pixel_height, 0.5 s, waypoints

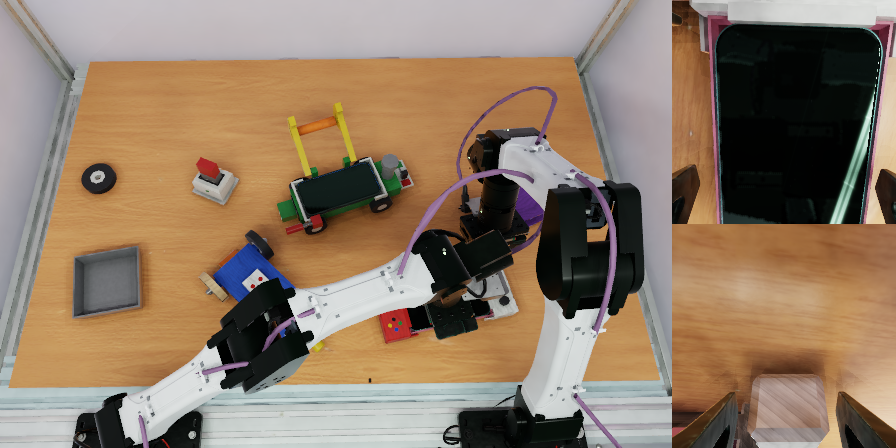R 287 845 300, 9 91 -41, 98 0 21, 51. L 200 832 216, 25 97 5, 23 -1 -97, 92. Camera 863, 1 92 40, 100 -1 0

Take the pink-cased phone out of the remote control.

R488258018500500500466 L445301029500500500469
